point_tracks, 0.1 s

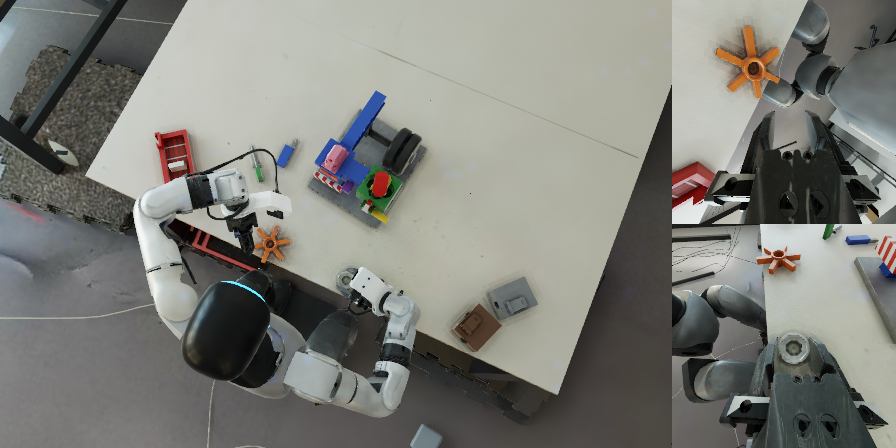R 22 126 1394, -72 -35 60, 55 -81 20, 41. L -190 45 1334, 9 72 69, 19 67 -72, 39. Camera 1398, 0 -23 -97
0: (386.3, 301.7, 1.322)
1: (338.2, 290.6, 1.388)
2: (352.9, 268.4, 1.400)
10: (237.5, 203.5, 1.251)
11: (249.8, 253.9, 1.313)
12: (247.4, 235.3, 1.355)

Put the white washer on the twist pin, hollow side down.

0: (386.7, 301.4, 1.323)
1: (343.3, 283.0, 1.392)
2: (348.1, 275.6, 1.396)
10: (237.5, 203.5, 1.251)
11: (249.8, 254.1, 1.312)
12: (247.4, 235.3, 1.355)
